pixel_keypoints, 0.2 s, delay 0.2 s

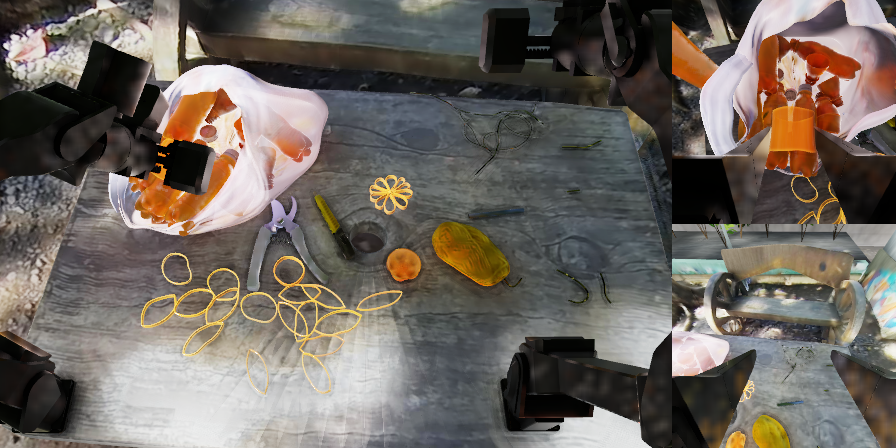R 242 -213 610, -1 -37 93, 100 -1 1, 86. L -237 -86 744, 15 0 99, 96 25 -15, 43. Camera 718, 0 -50 -87

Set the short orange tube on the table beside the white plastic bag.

R759232500 L264421484334437487297422486
